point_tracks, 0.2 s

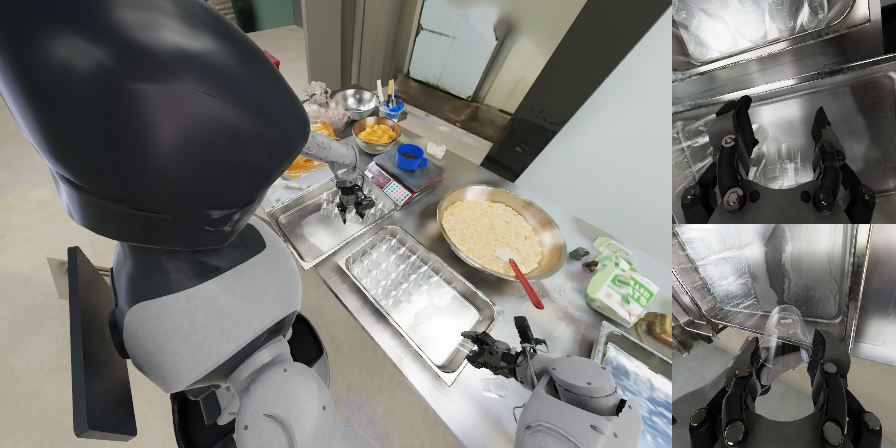R 368 333 613, -28 13 95, 37 93 -2, 52. L 66 -18 888, 18 88 44, -91 31 -26, 61. Camera 843, 0 -59 -81
0: (513.2, 363.7, 0.499)
1: (463.3, 331.3, 0.614)
2: (473.1, 355.5, 0.612)
10: (347.8, 191.4, 0.836)
11: (343.3, 222.7, 0.878)
12: (361.3, 216.5, 0.899)

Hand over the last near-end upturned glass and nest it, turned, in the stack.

0: (531.0, 373.4, 0.479)
1: (480.4, 348.0, 0.597)
2: (492.4, 370.5, 0.584)
10: (345.6, 188.3, 0.842)
11: (337.9, 216.2, 0.907)
12: (356.1, 211.1, 0.925)
